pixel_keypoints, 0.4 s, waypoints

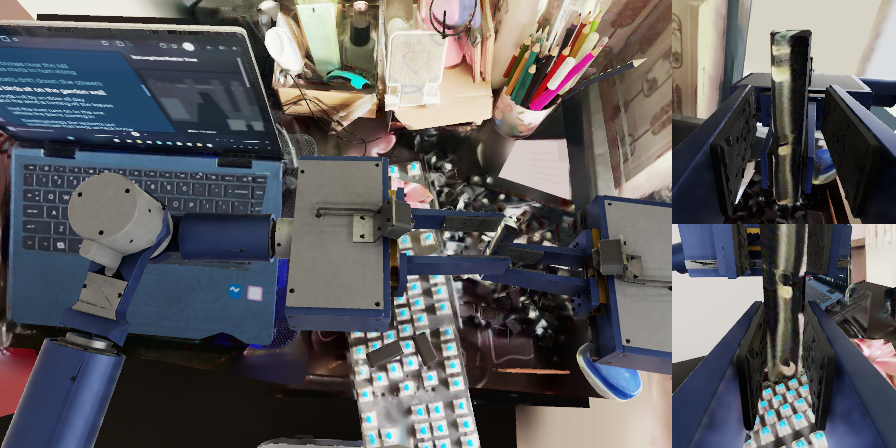R 154 36 456, -99 -13 10, 16 -86 48, 16. L 135 17 423, 100 2 -4, -4 87 -48, 33. Camera 592, -3 -30 -95

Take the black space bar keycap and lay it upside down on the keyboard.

R791586503661574512660545495 L521526501658549518655511486
